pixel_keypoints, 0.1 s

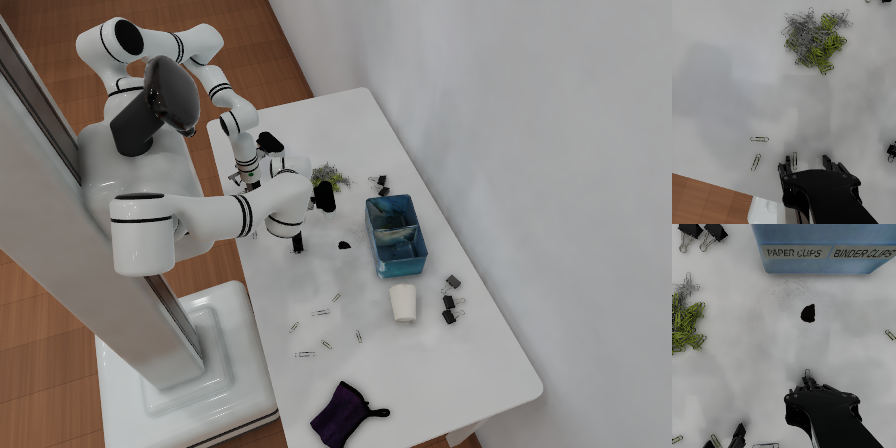R -106 69 1275, 0 58 82, 21 80 -56, 8. L -225 -45 1350, 3 61 79, 62 61 -50, 62. Camera 1088, 0 -58 -82

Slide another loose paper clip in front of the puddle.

R459497494461531493463539496 L417436501432490500417466500
